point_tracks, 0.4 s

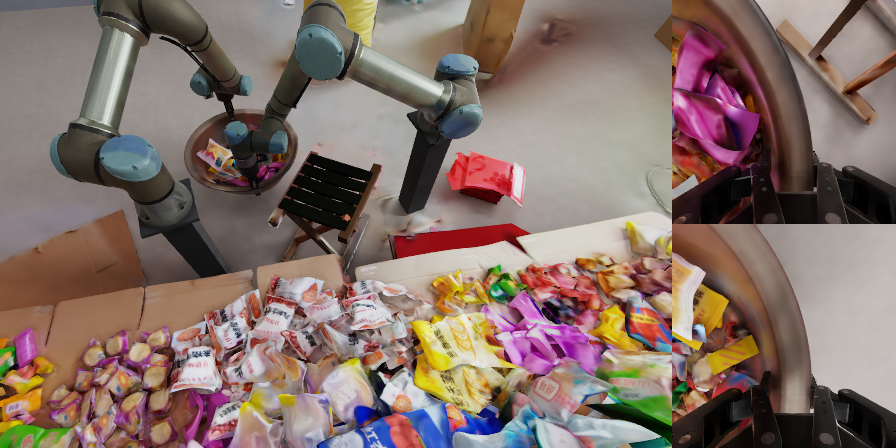R -478 -493 1570, 0 52 86, -35 -80 48, 41. L -320 -140 1362, 1 52 86, 35 80 -49, 42. Camera 833, 0 -52 -86
0: (225.4, 95.6, 1.468)
1: (234.0, 121.8, 1.556)
2: (231.3, 113.1, 1.585)
10: (249.5, 169.5, 1.259)
11: (258.1, 195.0, 1.347)
12: (254.5, 183.4, 1.377)

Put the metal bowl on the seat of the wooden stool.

0: (222.4, 78.1, 1.370)
1: (230.8, 104.0, 1.468)
2: (229.9, 101.1, 1.478)
10: (247.3, 154.7, 1.161)
11: (255.3, 179.3, 1.258)
12: (253.9, 174.9, 1.269)
